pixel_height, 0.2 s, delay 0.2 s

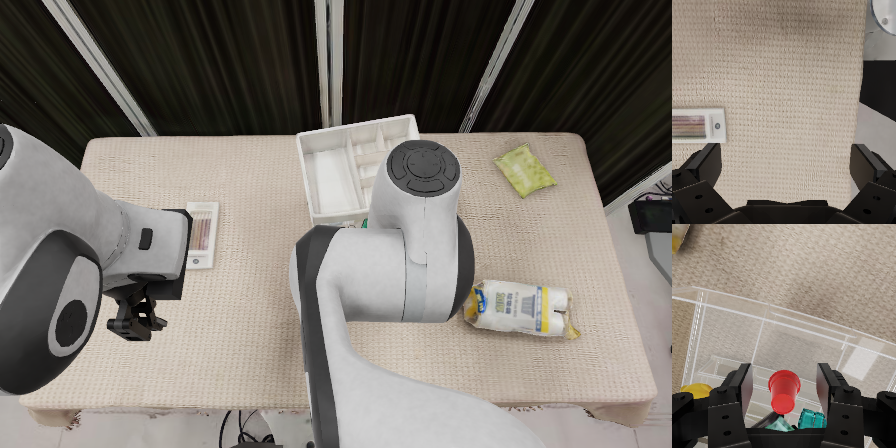R 87 669 224, 2 100 6, -88 4 -47, 43. L -232 552 141, 2 100 0, 0 0 -100, 85. Camera 854, 0 92 39, 100 0 0

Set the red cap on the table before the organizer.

R382250162498483501501
